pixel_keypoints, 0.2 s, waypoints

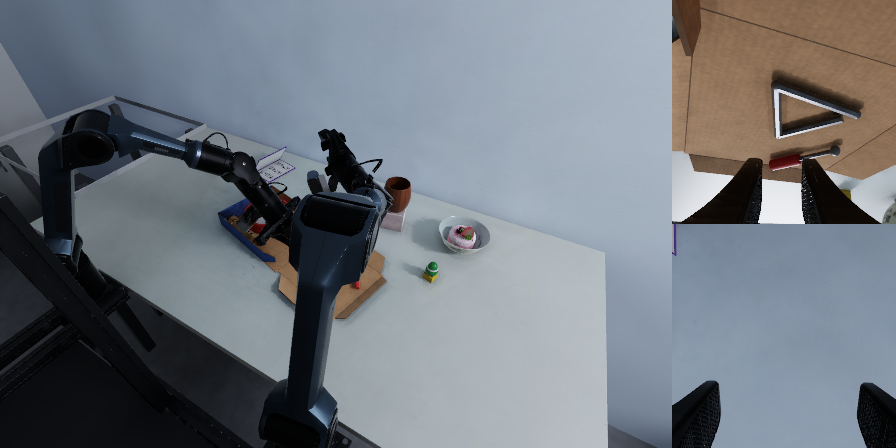R -19 -181 799, -42 -64 64, -23 -61 -76, 69. L -93 43 811, 54 76 36, 43 -61 67, 20. Camera 657, 0 -74 -67

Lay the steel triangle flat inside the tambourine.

R515427500497408503487361496 L441487517475535518465554513
